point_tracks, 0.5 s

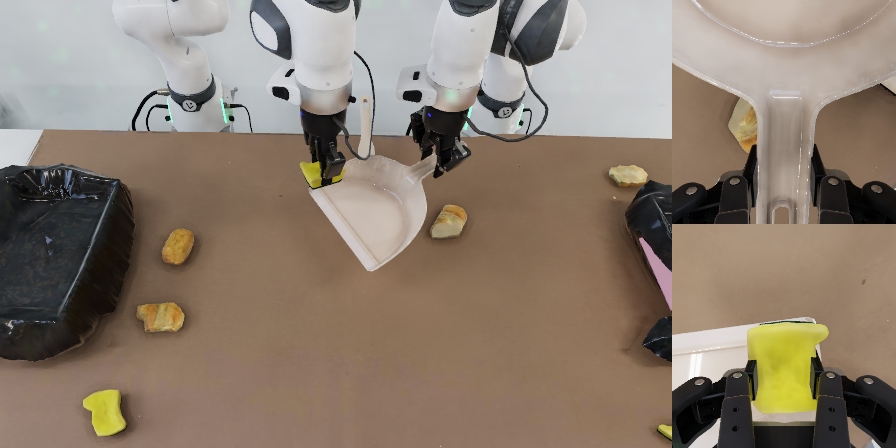R -26 -96 935, -4 62 78, -39 -73 56, 39. L 185 -112 974, -1 59 80, -55 -67 49, 36. Camera 880, 2 -60 -80
0: (323.1, 120.7, 0.841)
1: (328.3, 182.7, 0.918)
2: (316.1, 161.1, 0.951)
10: (443.8, 118.1, 0.878)
11: (423.3, 156.9, 0.988)
12: (442.0, 174.8, 0.961)

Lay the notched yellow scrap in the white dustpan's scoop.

0: (371.4, 158.3, 0.850)
1: (368.9, 207.1, 0.941)
2: (364.3, 199.4, 0.952)
10: (443.9, 118.0, 0.877)
11: (429.2, 162.4, 0.979)
12: (435.9, 168.9, 0.969)
